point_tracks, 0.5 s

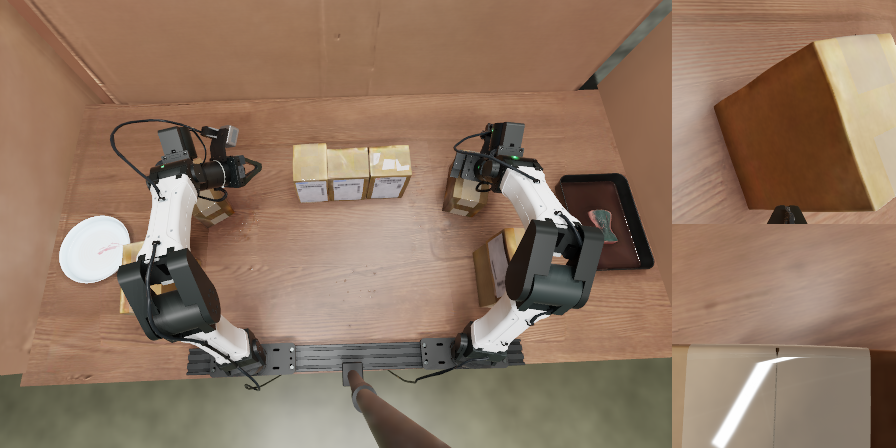R 364 -149 916, 7 -19 98, 98 21 -3, 93. L -188 -135 821, 66 -27 70, 74 10 -66, 0. Camera 908, -1 -32 -95
0: (490.2, 169.3, 0.799)
1: (452.5, 163.4, 0.918)
2: (494.7, 172.2, 0.915)
10: (210.5, 175.7, 0.737)
11: (259.2, 167.0, 0.815)
12: (254.3, 167.0, 0.828)

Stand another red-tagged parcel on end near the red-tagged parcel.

0: (486.8, 166.7, 0.803)
1: (452.4, 161.1, 0.925)
2: (495.5, 170.0, 0.914)
10: (210.5, 175.7, 0.737)
11: (259.2, 166.9, 0.815)
12: (254.2, 167.0, 0.828)
